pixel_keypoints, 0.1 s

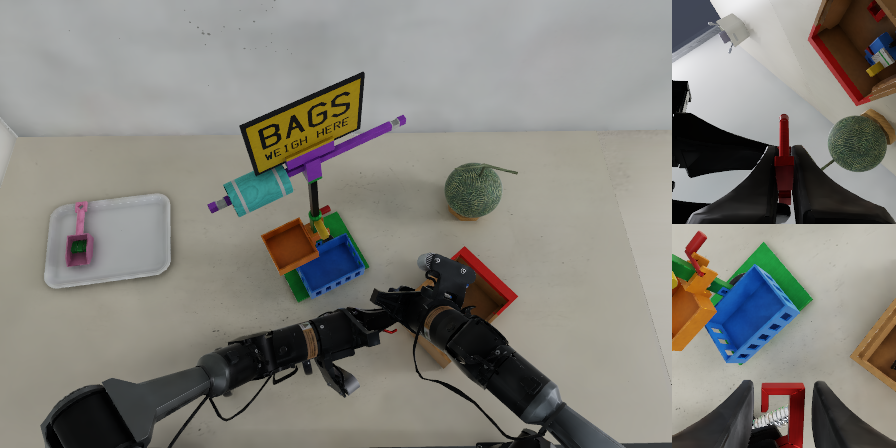R 109 122 847, -29 -13 95, 88 34 32, 32. L 83 154 850, 90 -18 40, -41 -1 91, 7. Camera 1046, 0 -43 -90

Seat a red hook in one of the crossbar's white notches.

R604647490553605490583621492 L484668500547637496553641504
